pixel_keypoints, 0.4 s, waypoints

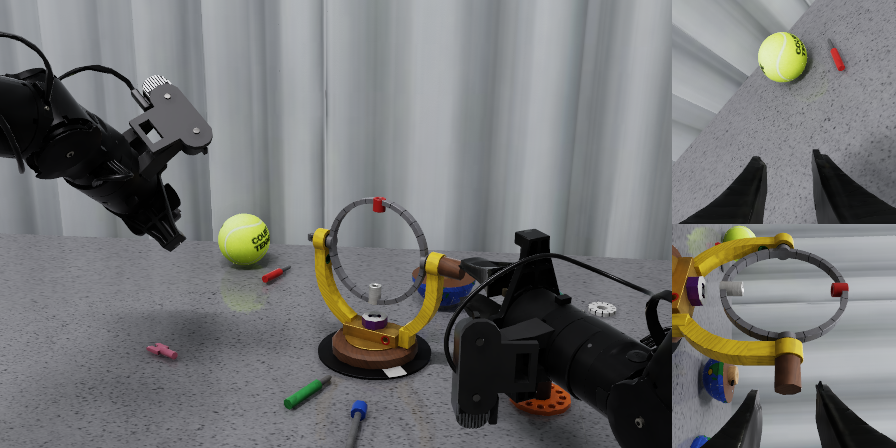R 125 55 719, -40 -30 87, 0 -94 -33, 27. L -180 -19 832, 16 24 96, 62 73 -29, 24. Camera 391, 0 -95 -32

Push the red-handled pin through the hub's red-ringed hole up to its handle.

R726679500639631501641551499 L302441550363539529332503537
